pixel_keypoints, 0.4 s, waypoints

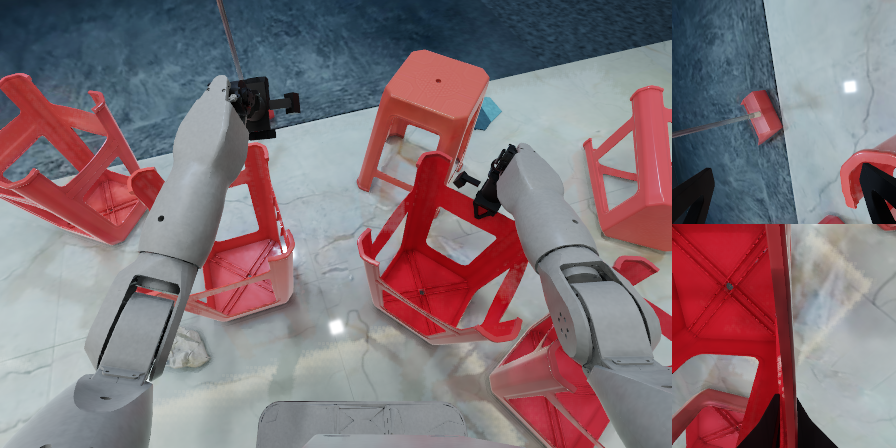R 413 -27 963, -7 58 81, 58 -64 50, 5. L -174 -278 828, 12 -20 97, 9 98 19, 89. Base. Camera 1169, 0 -50 -87

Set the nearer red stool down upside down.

R659444501640488503642483499 L413323499434370500428297499 B500500500
